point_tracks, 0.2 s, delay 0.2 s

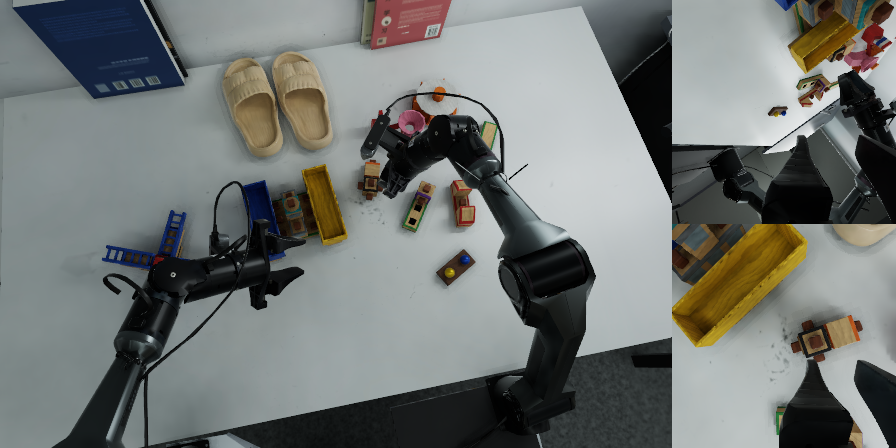R 101 -99 919, -35 18 92, 45 -83 33, 36. L -67 54 767, 73 -14 67, 8 -96 -28, 47. Camera 930, 0 -29 -96
0: (417.7, 155.4, 0.808)
1: (381.0, 185.7, 0.910)
2: (392.6, 163.2, 0.928)
10: (231.8, 271.3, 0.687)
11: (296.5, 237.2, 0.758)
12: (294.4, 274.9, 0.777)

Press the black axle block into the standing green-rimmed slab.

0: (429.1, 158.8, 0.825)
1: (389.7, 190.7, 0.921)
2: (394.3, 166.0, 0.939)
10: (232.0, 271.3, 0.687)
11: (296.7, 237.1, 0.758)
12: (294.5, 275.1, 0.777)
